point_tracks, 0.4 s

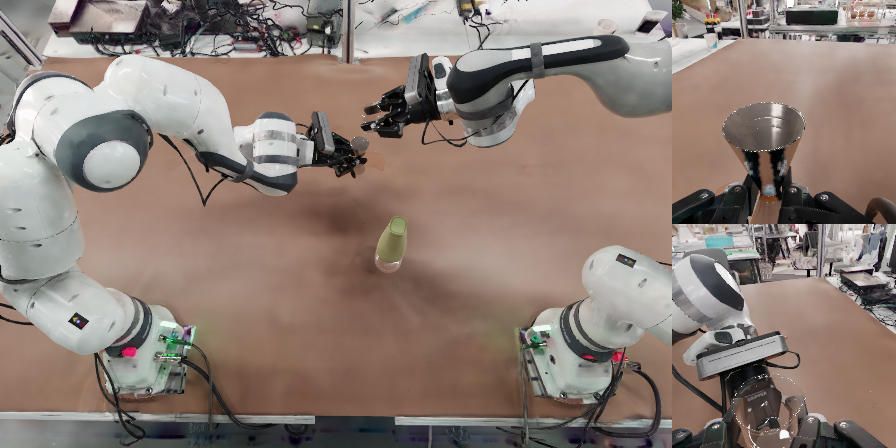R 77 -253 914, -84 7 54, 19 -89 41, 44. L 69 -184 1057, 89 1 45, 20 89 -41, 19. Camera 1024, -2 -42 -91
0: (415.9, 106.9, 0.850)
1: (366.2, 129.3, 0.901)
2: (370.3, 108.5, 0.927)
10: (321.3, 153.8, 1.004)
11: (362.3, 163.6, 1.049)
12: (359.1, 152.2, 1.065)

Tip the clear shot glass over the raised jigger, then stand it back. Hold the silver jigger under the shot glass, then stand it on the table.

0: (412.6, 103.6, 0.851)
1: (364.5, 118.7, 0.912)
2: (366.3, 111.3, 0.921)
10: (328.1, 150.2, 1.012)
11: (368.0, 156.6, 1.060)
12: (366.2, 150.8, 1.069)
